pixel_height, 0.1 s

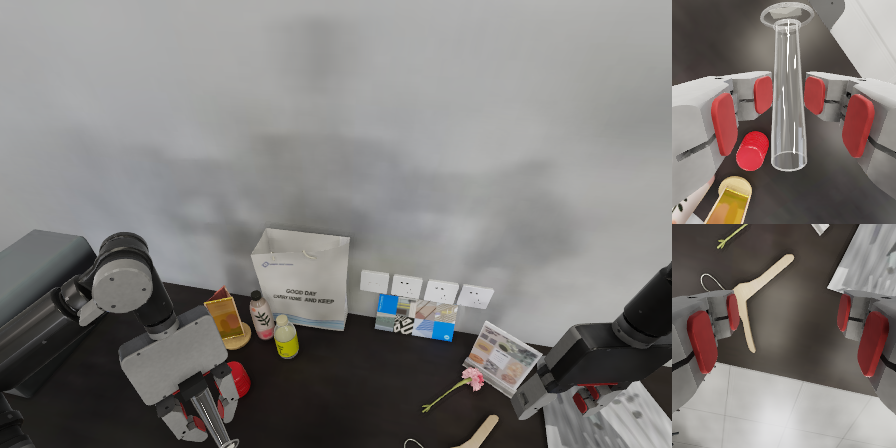R 421 669 271, 0 100 3, 100 0 2, 106. L -248 723 262, 14 97 -18, -80 0 -60, 29. Base. Camera 937, 0 62 79, 100 0 0

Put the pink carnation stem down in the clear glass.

R551407268500500500500 L214423214500500500499 B502501512
